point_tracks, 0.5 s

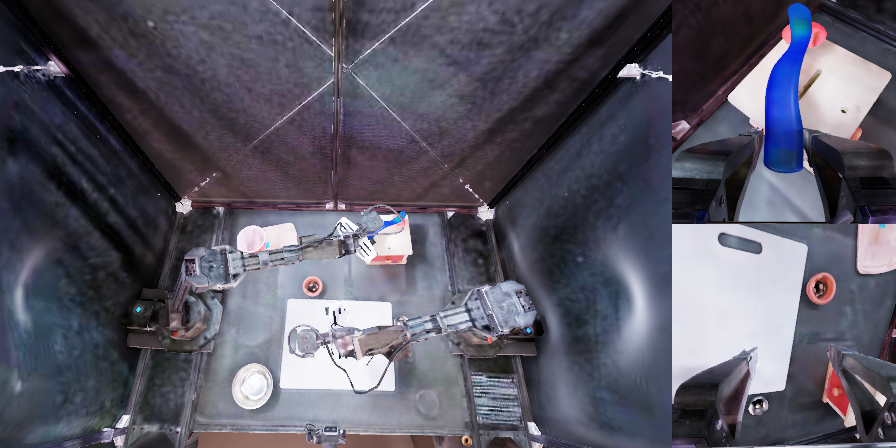R -6 271 887, -27 10 96, -14 -99 6, 64. L 103 39 1058, 50 -15 86, 64 73 -24, 31. Camera 1142, 1 -42 -91
0: (347.2, 333.8, 0.772)
1: (335.8, 339.3, 0.884)
2: (331.7, 308.4, 0.889)
10: (350.9, 243.2, 0.955)
11: (373.0, 241.8, 1.052)
12: (362.6, 230.1, 1.064)

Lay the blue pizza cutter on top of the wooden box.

0: (346.6, 334.9, 0.771)
1: (336.3, 339.9, 0.884)
2: (331.7, 309.0, 0.888)
10: (358.2, 249.7, 0.977)
11: (377.8, 242.1, 1.073)
12: (373.4, 238.1, 1.079)
